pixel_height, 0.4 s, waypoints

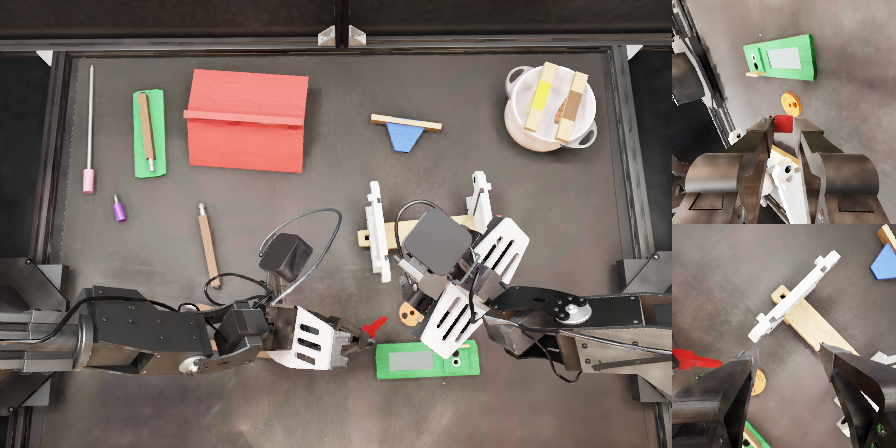R 91 580 74, -43 82 38, 59 -5 80, 46. L 18 629 -13, 77 64 4, -64 75 19, 13. Camera 705, -1 98 20, 100 1 0

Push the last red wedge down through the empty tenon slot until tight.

R425256118512472498499 L369324115470481499487
